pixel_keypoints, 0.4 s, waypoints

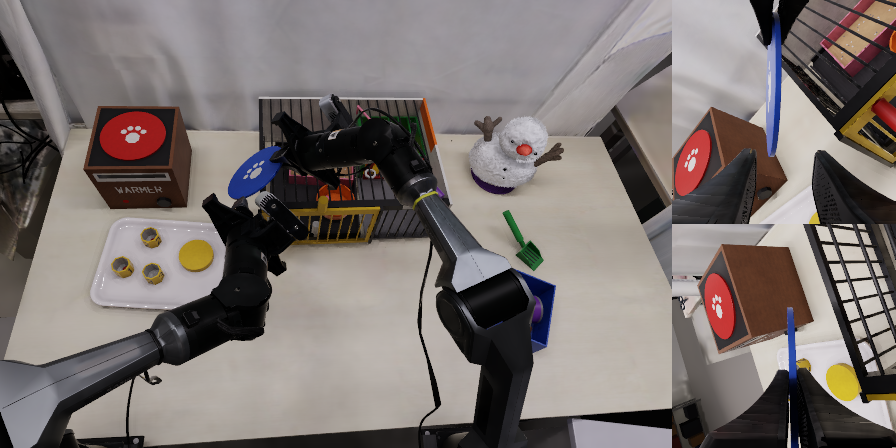R -97 -116 754, -75 0 66, 53 60 60, 4. L -142 -19 697, -15 -53 84, 56 65 51, 31. Camera 867, 10 -48 -87

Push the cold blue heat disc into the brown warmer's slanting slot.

R488398509434405507440417502 L405542497414490495397461496
